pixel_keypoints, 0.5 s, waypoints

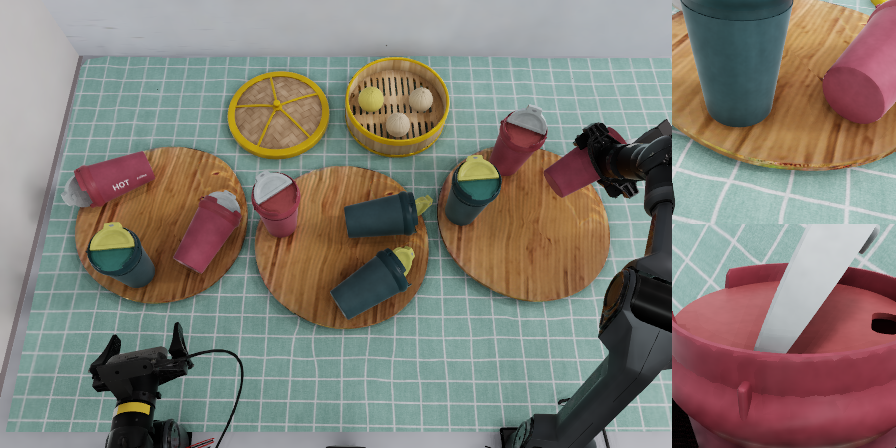R 481 -121 964, 4 -15 99, 57 82 10, 77. L -317 190 863, -13 -68 72, 98 -19 0, 100. Camera 969, -1 -39 -92

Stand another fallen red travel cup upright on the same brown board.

R785411472760344450786399459 L301768500
